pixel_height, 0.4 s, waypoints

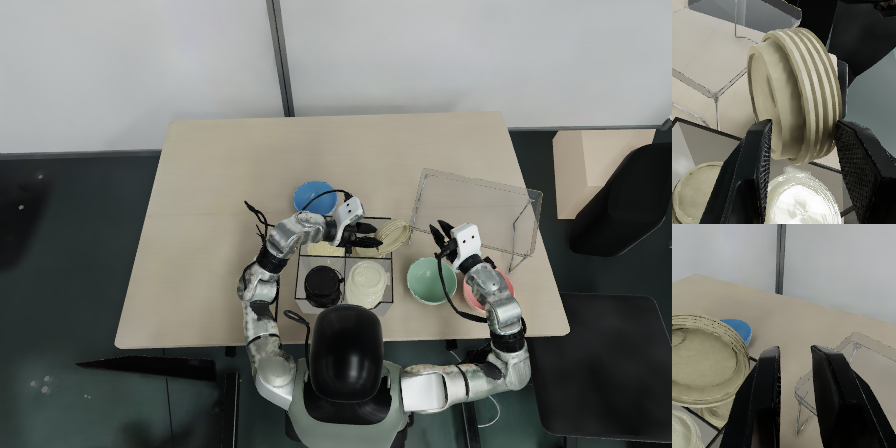R 214 781 446, -45 15 88, 89 -5 46, 17. L 85 811 439, 92 37 8, 18 -25 -95, 34. Camera 1078, -1 86 50, 100 1 0

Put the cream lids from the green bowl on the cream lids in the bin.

R451220291487510504511 L372234245527503530466
